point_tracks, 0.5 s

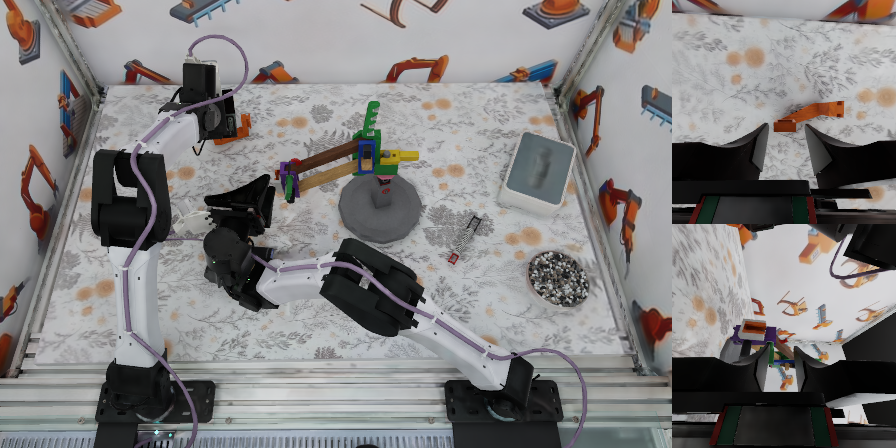R -134 -72 957, 16 -88 46, -13 -48 -87, 39. L -274 -214 1154, -9 -26 96, 99 -9 7, 57. Camera 948, 1 -50 -87
0: (249.5, 242.9, 0.902)
1: (268.3, 194.1, 0.983)
2: (260.5, 177.1, 0.932)
10: (206.8, 134.0, 1.038)
11: (232.2, 128.1, 1.156)
12: (197.8, 130.8, 1.151)

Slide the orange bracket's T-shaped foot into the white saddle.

0: (289.6, 219.6, 0.860)
1: (283.1, 167.7, 0.936)
2: (276.6, 150.9, 0.882)
10: (205.9, 135.2, 1.044)
11: (231.8, 129.1, 1.162)
12: (197.4, 131.4, 1.157)
